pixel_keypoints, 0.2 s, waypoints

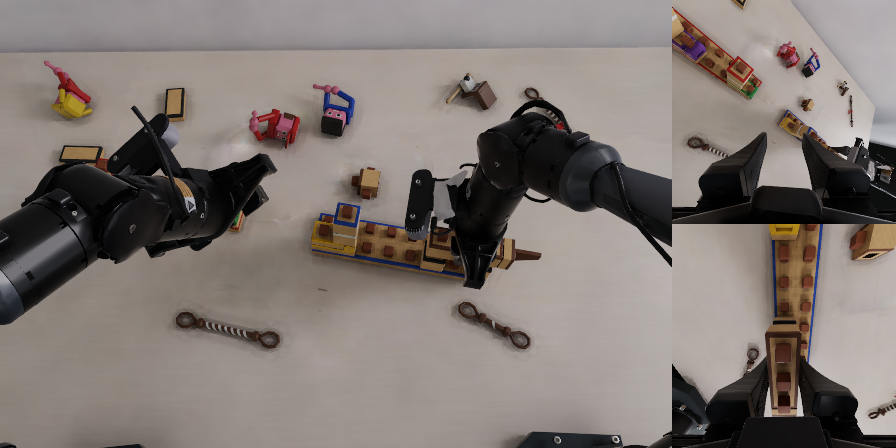R 172 31 686, 0 47 89, 19 -87 46, 31. L -111 -21 589, 30 -5 95, 80 -53 -28, 46. Camera 698, 0 -47 -88

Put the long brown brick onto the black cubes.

R652467503627544513628524493 L343475500427447499383498501
